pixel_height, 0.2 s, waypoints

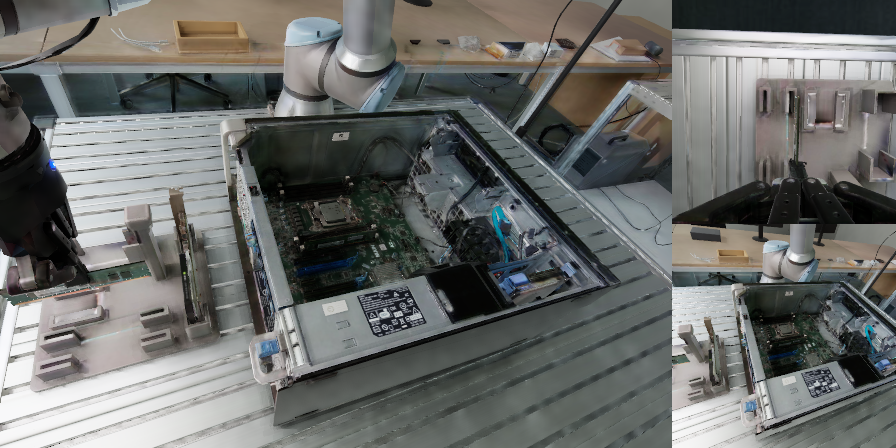R -223 352 200, 0 100 1, -37 -1 93, 1. Camera 501, 12 74 66, 99 -17 0

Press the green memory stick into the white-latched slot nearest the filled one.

R085238204500499500499
